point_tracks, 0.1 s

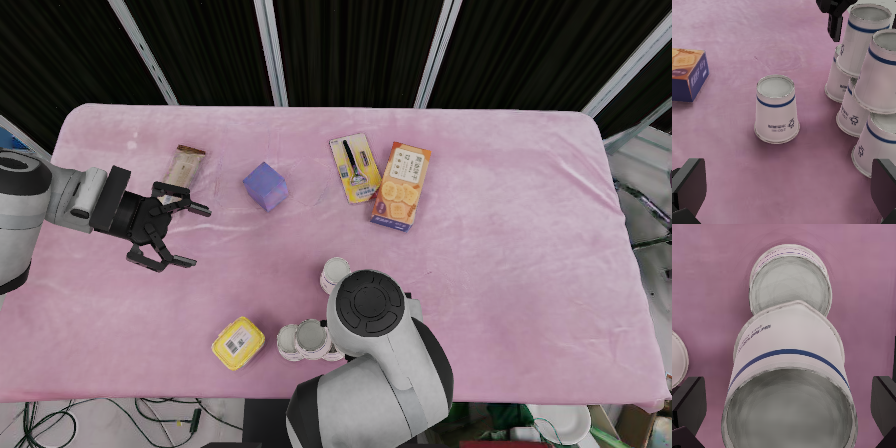R 30 198 699, -1 37 93, 1 93 -37, 85. L -237 23 685, 85 31 42, -16 92 -36, 85. Camera 863, 1 -37 -93
0: (357.1, 327.6, 0.587)
1: (352.4, 306.0, 0.718)
2: (353.7, 367.1, 0.680)
10: (125.4, 215.0, 0.634)
11: (190.7, 266.3, 0.666)
12: (208.1, 210.1, 0.704)

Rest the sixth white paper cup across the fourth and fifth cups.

0: (358.4, 324.7, 0.555)
1: (353.3, 302.6, 0.686)
2: (354.7, 366.7, 0.648)
10: (125.3, 214.9, 0.634)
11: (190.7, 266.4, 0.666)
12: (208.1, 210.1, 0.704)
